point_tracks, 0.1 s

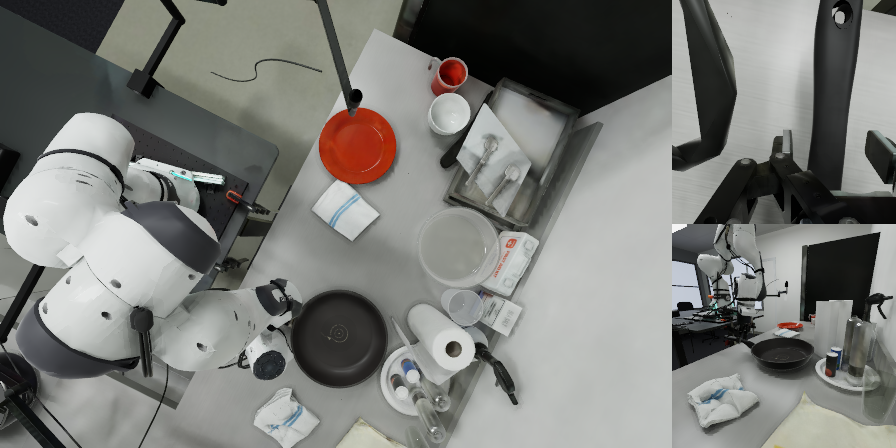R -221 288 1000, -24 -5 97, 28 -96 2, 60. Camera 1080, 0 -4 -100
0: (267.7, 328.3, 0.884)
1: (263.0, 326.6, 0.999)
2: (270.1, 302.3, 1.001)

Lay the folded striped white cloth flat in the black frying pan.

0: (268.9, 329.4, 0.880)
1: (263.9, 328.0, 0.995)
2: (271.1, 303.4, 0.998)
